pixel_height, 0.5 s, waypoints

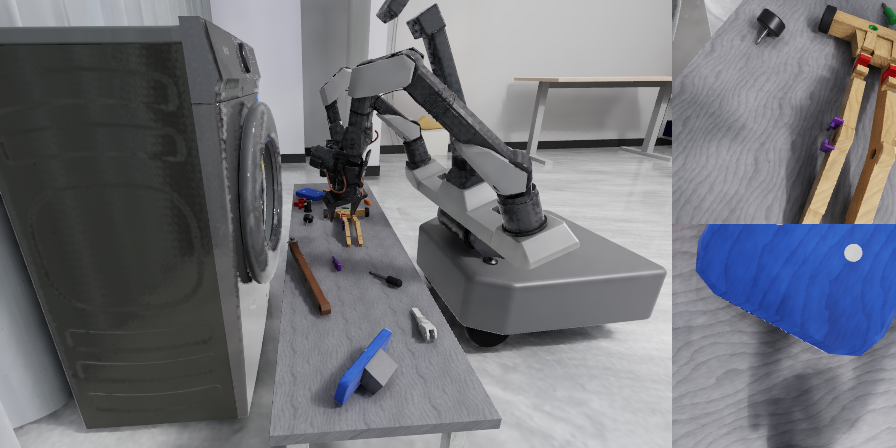R 4 446 1385, -1 100 0, 23 0 97, 33. L 15 368 969, -11 88 46, 89 -12 45, 55. Camera 770, 0 37 93, 100 1 0

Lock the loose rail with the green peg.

R338198320500501500519 L342216403500501500501
